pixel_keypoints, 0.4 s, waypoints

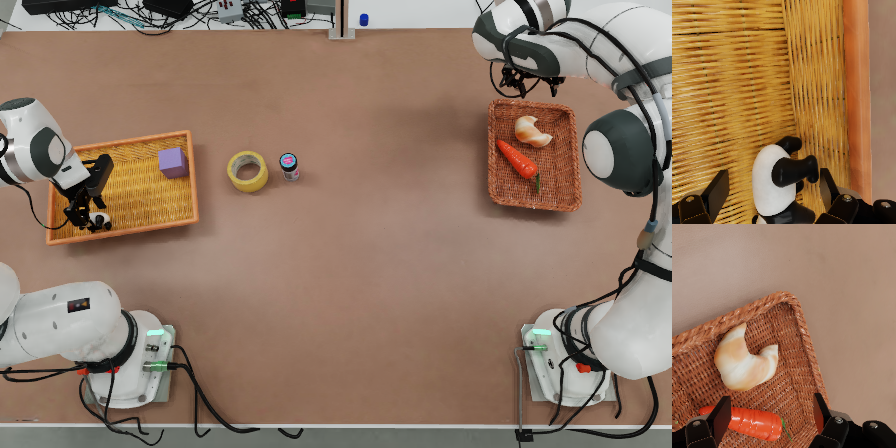R 527 -337 1039, 52 54 66, 71 17 -69, 72. L -645 -16 1083, 3 66 75, 6 75 -66, 77. Camera 1042, -1 -34 -94

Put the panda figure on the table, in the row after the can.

R692251500684308498718305503 L241444497256514495269472500
